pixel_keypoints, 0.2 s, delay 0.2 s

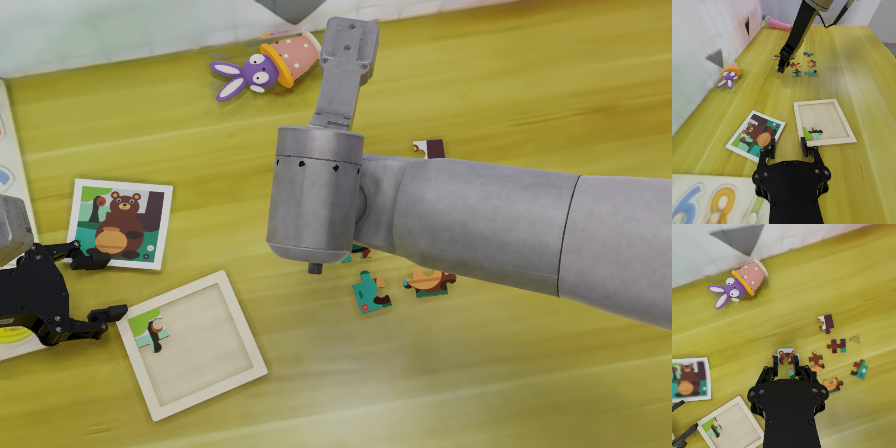R -2 -24 940, 5 -2 100, 99 11 -4, 27. L -213 58 923, 76 -6 65, 38 85 -37, 46. Camera 886, 0 -41 -91

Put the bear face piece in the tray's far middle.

R395593465373585466419572472 L140617500275640501256551499
